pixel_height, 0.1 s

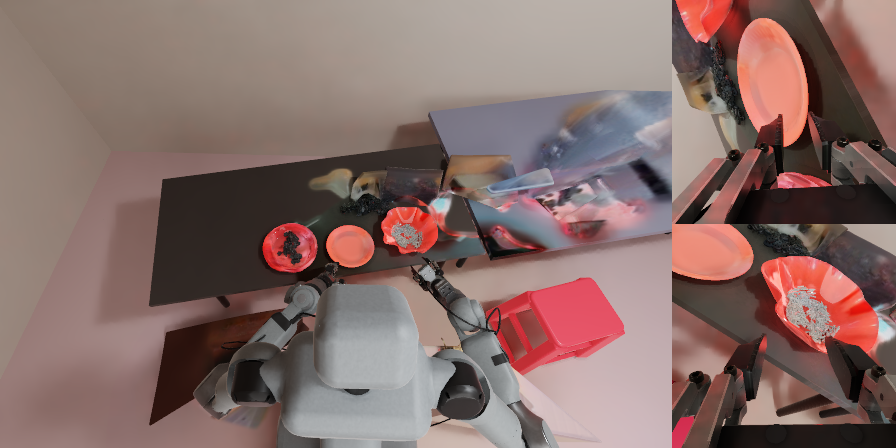R 295 1200 566, -25 53 81, 76 -41 50, 51. L -4 1248 575, 30 64 71, -25 77 -59, 21. Camera 1328, 0 85 52, 100 0 0

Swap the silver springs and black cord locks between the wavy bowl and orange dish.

R420260126496489485488 L330264100499506501501
